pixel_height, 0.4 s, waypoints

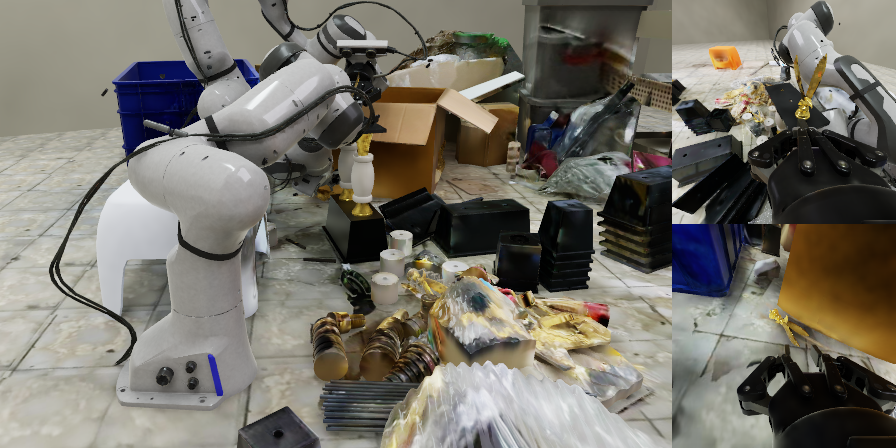R -40 517 1577, 6 62 78, 96 -24 11, 44. L 46 249 1399, -12 41 -91, -99 0 13, 0. Camera 575, 0 37 93, 100 0 0

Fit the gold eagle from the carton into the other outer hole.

R320190054500499496501 L356121296503503500499
